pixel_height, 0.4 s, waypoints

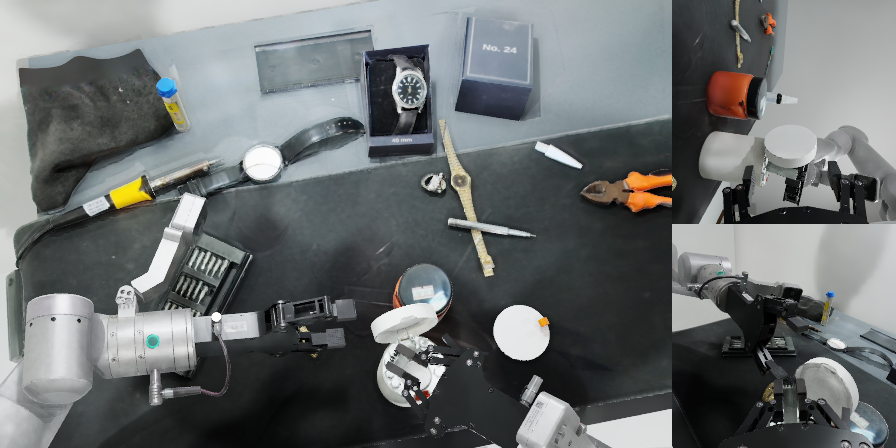R 64 696 104, -85 10 52, 51 -12 85, 12. L 0 700 141, 98 15 12, 13 -98 16, 70. Camera 817, 0 94 33, 100 0 0

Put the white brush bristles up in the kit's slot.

R400365116499500499488 L336325117500500500501
